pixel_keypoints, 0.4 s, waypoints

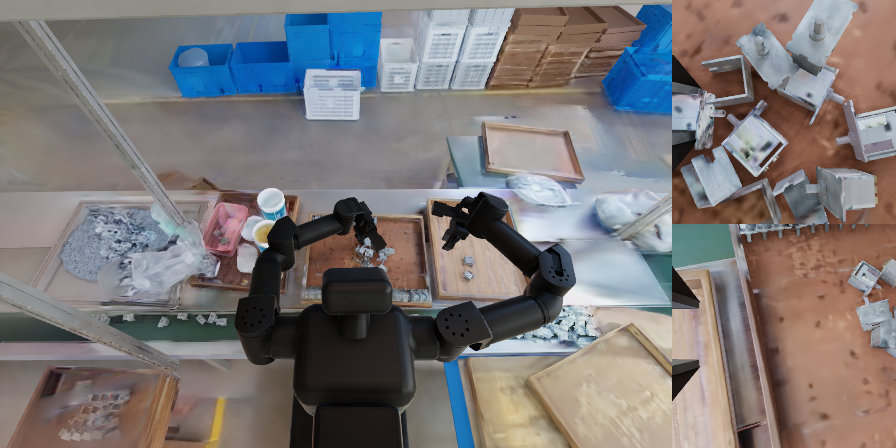R 422 73 1212, -22 63 75, 24 -71 66, 39. L 129 67 1349, 13 47 87, -88 46 -12, 27. Camera 1274, -2 -56 -83

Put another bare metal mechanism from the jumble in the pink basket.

R626499500609535503610522497 L525492464523515469530508468
